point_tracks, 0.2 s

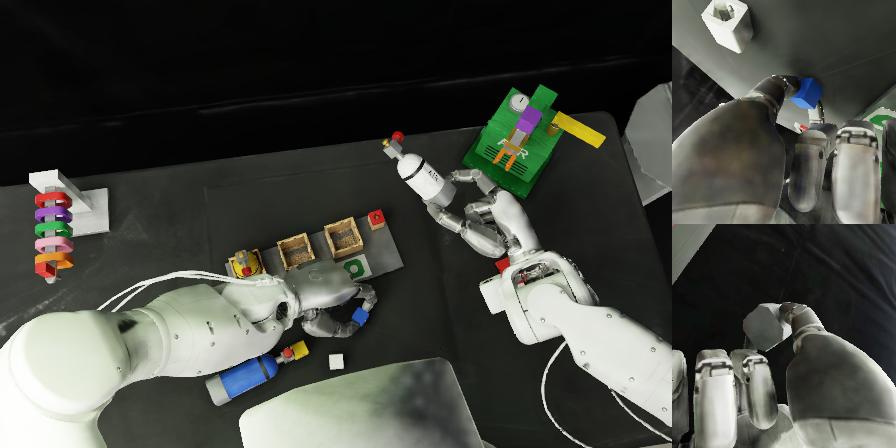R 156 -38 916, -90 -27 34, -43 71 -56, 40, tips -55 -70 201, -52 -120 200, -27 -76 100, -7 -79 93, 14 -82 85. L 39 155 1017, 46 48 74, 48 -84 25, 19, tips -43 82 193, -44 110 194, -26 77 98, -6 78 94, 16 80 88. Camera 1028, 0 -33 -94
0: (521.2, 219.6, 0.874)
1: (446.9, 184.7, 0.932)
2: (433.6, 212.3, 0.899)
3: (-0.055, -0.070, 0.201)
4: (-0.052, -0.120, 0.200)
5: (-0.027, -0.076, 0.100)
6: (-0.007, -0.079, 0.093)
7: (0.014, -0.082, 0.085)
10: (325.1, 287.9, 0.927)
11: (365.1, 307.1, 1.021)
12: (354.3, 327.7, 1.012)
13: (-0.043, 0.082, 0.193)
14: (-0.044, 0.110, 0.194)
15: (-0.026, 0.077, 0.098)
16: (-0.006, 0.078, 0.094)
17: (0.016, 0.080, 0.088)

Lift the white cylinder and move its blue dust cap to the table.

0: (521.2, 219.6, 0.875)
1: (442.6, 193.7, 0.921)
2: (438.2, 202.9, 0.910)
10: (325.3, 288.1, 0.931)
11: (368.3, 301.7, 1.027)
12: (350.9, 333.9, 1.012)
13: (-0.044, 0.082, 0.193)
